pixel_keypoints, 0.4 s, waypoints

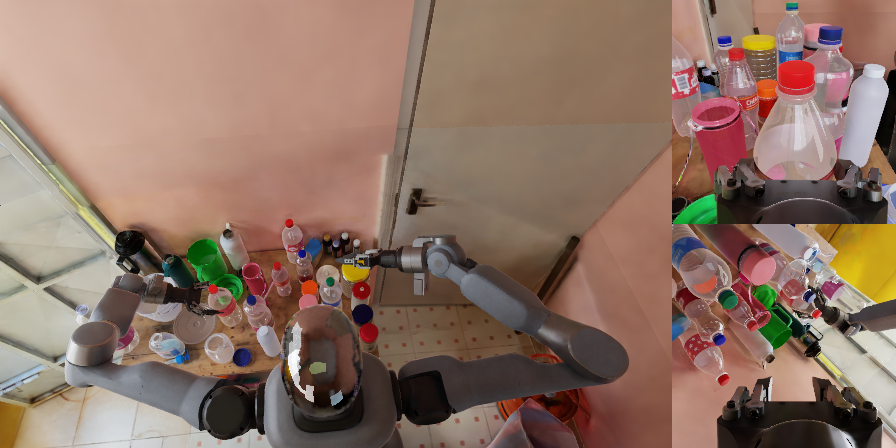R 20 98 1109, -86 4 51, -51 13 -85, 44. L -387 266 1344, 87 22 43, 6 83 -55, 78. Camera 1407, -2 -56 -83

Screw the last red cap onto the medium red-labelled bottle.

R545551500513547504501555497 L352609500387642495390592505
